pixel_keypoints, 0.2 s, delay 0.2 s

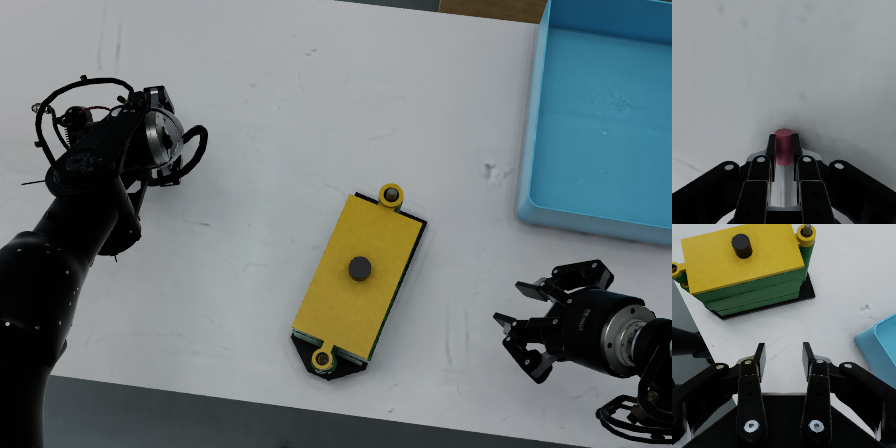R 197 90 826, -41 -8 91, 61 -76 21, 40. L -230 -126 1069, -2 -14 99, 13 98 14, 17. Camera 1019, 0 -25 -97

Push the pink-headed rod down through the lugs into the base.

R776661499680656499709597498 L321374502340382501338362503
